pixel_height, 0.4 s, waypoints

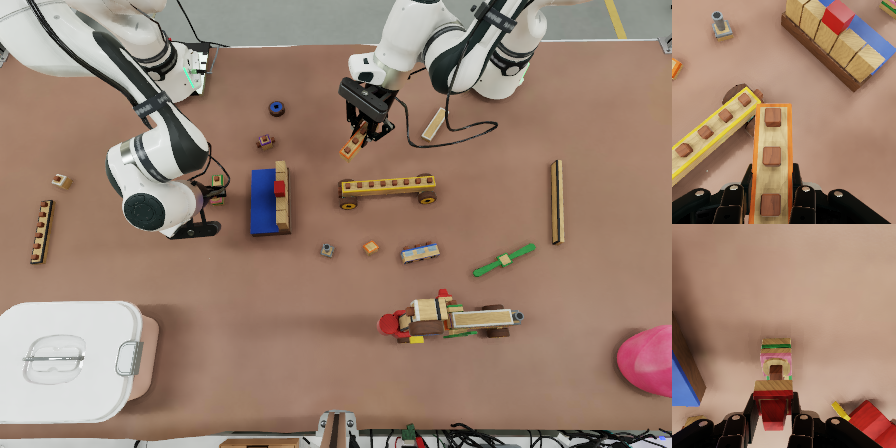R -366 854 420, -5 85 53, -99 0 -10, 31. L 45 776 527, -30 92 -26, -76 -6 65, 32. Camera 933, -2 94 35, 100 2 0

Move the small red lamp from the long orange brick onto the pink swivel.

R208189081500500501469 L377141169493514496468
